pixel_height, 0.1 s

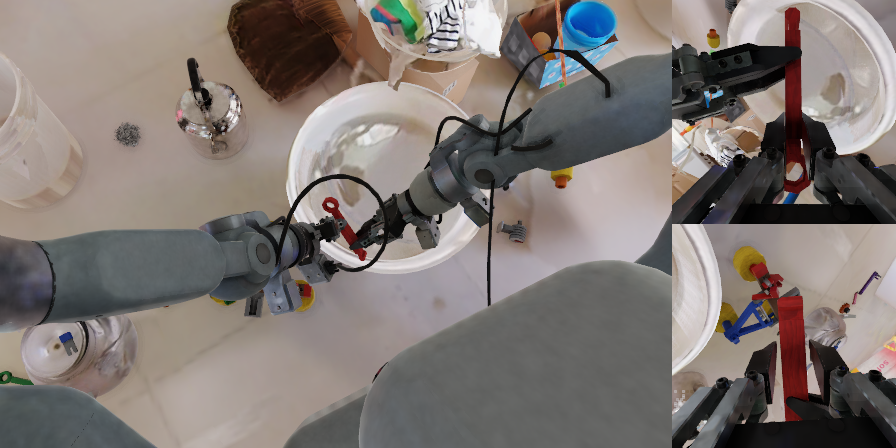R 37 846 245, -66 72 -24, -26 -51 -82, 29. L 9 819 269, 47 77 44, -82 56 -9, 12. Camera 1198, 0 95 31, 100 0 0

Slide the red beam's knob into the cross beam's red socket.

R363237364500500500507 L341224379500500500488
